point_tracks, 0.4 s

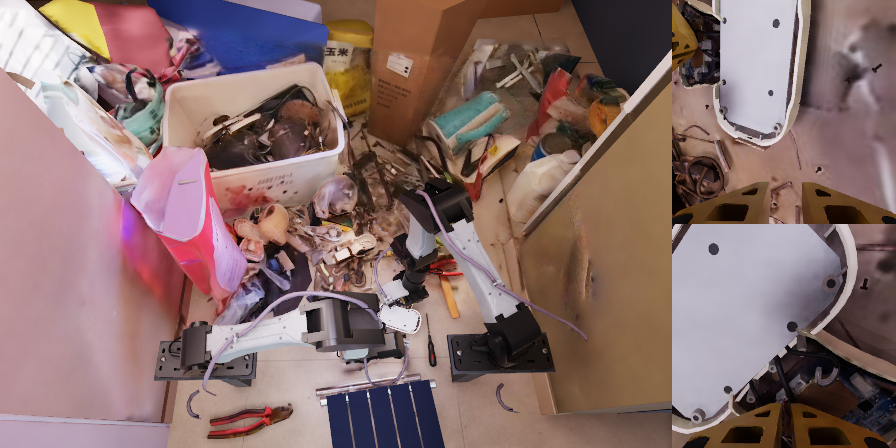R 210 226 1226, -7 63 77, -42 -72 55, 3. L 116 299 1144, 32 -3 95, -17 98 9, 13. Camera 1258, -2 -46 -89
0: (414.3, 278.0, 1.133)
1: (407.8, 302.3, 1.220)
2: (403.9, 296.2, 1.232)
10: (367.0, 344.0, 1.030)
11: (376.4, 336.2, 1.145)
12: (378.5, 325.1, 1.142)

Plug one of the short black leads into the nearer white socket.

0: (415.1, 278.3, 1.134)
1: (408.3, 302.2, 1.221)
2: (404.8, 296.8, 1.232)
10: (367.0, 344.0, 1.030)
11: (376.4, 336.2, 1.145)
12: (378.4, 325.1, 1.142)
